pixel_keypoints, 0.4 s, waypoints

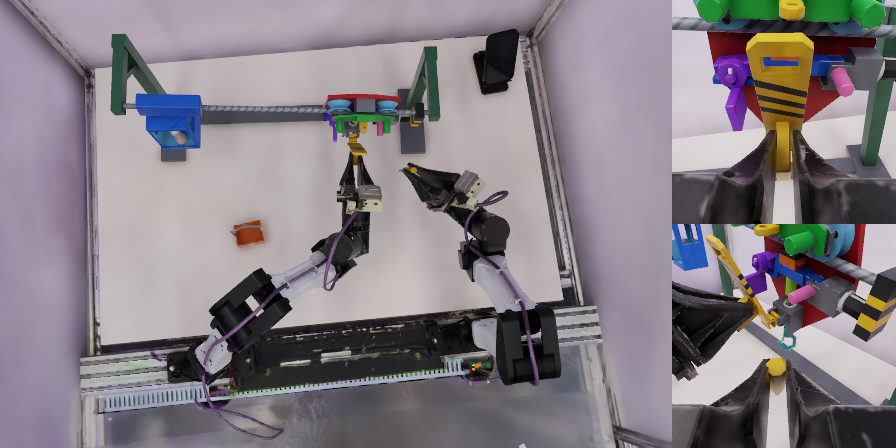R 153 -109 1166, -76 -63 -15, 62 -77 14, 12. L 40 -139 1175, 3 -99 -12, 100 1 10, 10. Camera 1391, 1 -19 -98

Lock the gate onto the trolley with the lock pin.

R617476500572426501577415500 L518482491525395483515394485
